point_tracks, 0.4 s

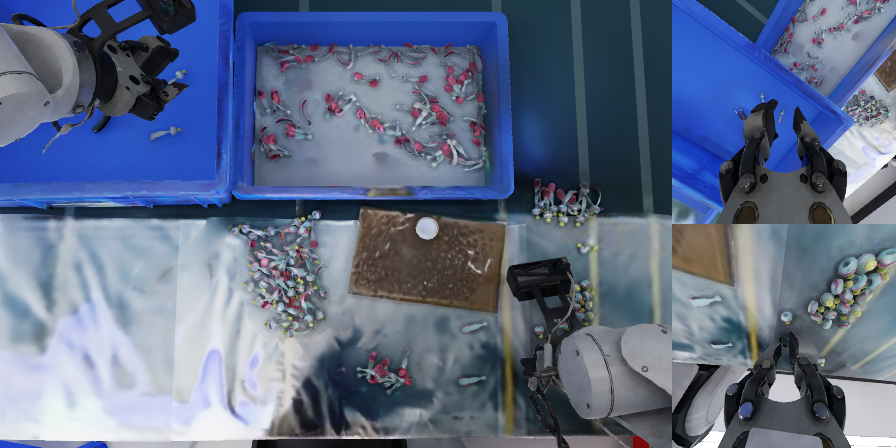R 267 173 870, -1 15 99, 99 -17 3, 10. L -185 -161 760, 40 -18 90, 60 79 -11, 20. Camera 898, 0 -16 -99
0: (579.3, 364.9, 0.751)
1: (534.1, 362.3, 0.869)
2: (556.8, 358.2, 0.870)
10: (90.8, 78.2, 0.652)
11: (179.5, 93.3, 0.757)
12: (158.9, 65.4, 0.762)

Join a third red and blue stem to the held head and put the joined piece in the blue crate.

0: (593.1, 364.4, 0.726)
1: (546.6, 361.9, 0.843)
2: (562.4, 359.3, 0.844)
10: (149.0, 112.4, 0.645)
11: (228.1, 130.1, 0.752)
12: (209.3, 99.8, 0.757)
